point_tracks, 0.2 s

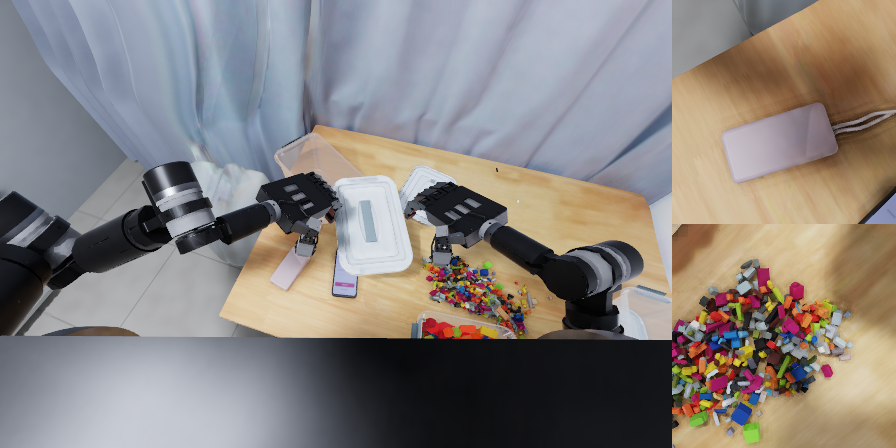R 261 58 738, -70 39 60, 44 -42 79, 117, tips -37 84 168, 60 208 225, 64 237 201, 61 255 169. L -79 32 736, 63 62 47, 15 50 -85, 114, tips -31 -93 163, 33 -210 208, 42 -241 185, 40 -258 152. Base. Camera 914, 0 -50 -86
0: (486.6, 228.5, 0.666)
1: (434.3, 260.9, 0.683)
2: (442.8, 234.5, 0.792)
3: (-0.037, 0.084, 0.168)
4: (0.060, 0.208, 0.225)
5: (0.064, 0.237, 0.201)
6: (0.061, 0.255, 0.169)
10: (269.8, 205.8, 0.680)
11: (306.2, 252.0, 0.679)
12: (303.3, 223.5, 0.793)
13: (-0.031, -0.093, 0.163)
14: (0.033, -0.210, 0.208)
15: (0.042, -0.241, 0.185)
16: (0.040, -0.258, 0.152)
base: (0.000, 0.000, 0.000)

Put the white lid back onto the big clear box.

0: (486.5, 228.5, 0.666)
1: (434.2, 260.8, 0.683)
2: (442.7, 234.5, 0.792)
6: (0.060, 0.255, 0.168)
10: (269.8, 205.8, 0.680)
11: (306.1, 251.9, 0.679)
12: (303.3, 223.5, 0.793)
15: (0.042, -0.241, 0.184)
base: (0.003, 0.009, 0.011)
